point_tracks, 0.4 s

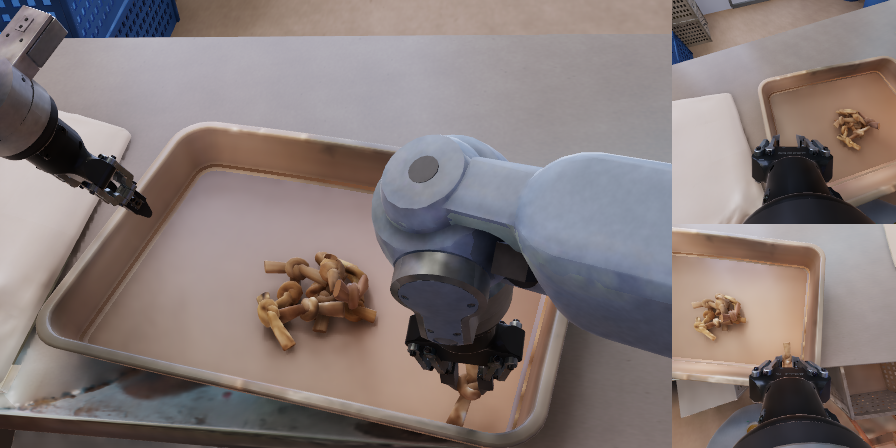R 120 145 784, 17 52 84, 96 10 -25, 21. L -219 -21 940, 34 38 86, 81 33 -47, 37. Camera 705, -11 -72 -69
0: (463.7, 329.4, 0.683)
1: (446.9, 381.5, 0.789)
2: (492.3, 388.1, 0.779)
10: (65.1, 155.0, 0.836)
11: (151.9, 213.7, 0.926)
12: (114.6, 196.5, 0.953)

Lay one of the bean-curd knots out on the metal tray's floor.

0: (460.7, 345.9, 0.704)
1: (445.3, 394.3, 0.810)
2: (488.2, 400.7, 0.800)
10: (65.4, 154.6, 0.836)
11: (151.7, 213.2, 0.926)
12: (115.1, 196.2, 0.953)
